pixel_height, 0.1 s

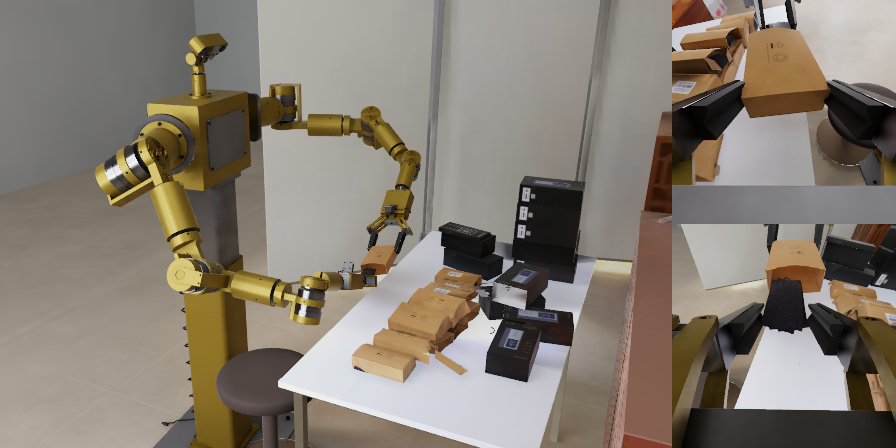R 77 775 1659, 34 39 86, 94 -14 -31, 46. L 144 755 1828, -29 58 -76, -88 15 46, 76. Camera 879, 0 34 94, 100 0 0

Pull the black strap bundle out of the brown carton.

R361285102500501500493 L385250127500498500493
